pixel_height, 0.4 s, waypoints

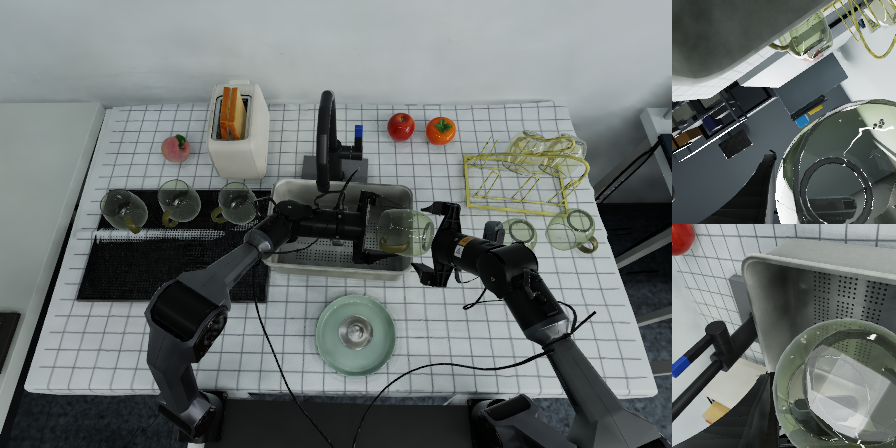R 152 703 297, -35 77 53, -15 51 -85, 99. L 102 732 328, 96 27 2, 13 -53 84, 89. Camera 937, -2 91 42, 100 2 0

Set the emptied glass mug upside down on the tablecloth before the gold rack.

R423236230500501500460 L395230204500500500459
